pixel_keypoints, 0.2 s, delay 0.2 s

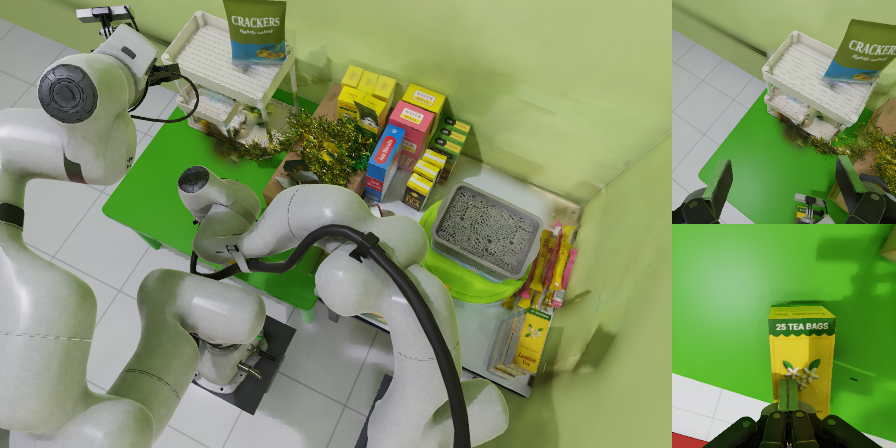R -301 38 1277, -1 39 92, 100 4 -1, 3. L -365 -285 874, -11 -37 92, 99 -16 6, 91. Camera 1239, 0 -39 -92

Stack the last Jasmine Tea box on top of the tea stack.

R385495495381520496410522495 L291286500337272500282284500
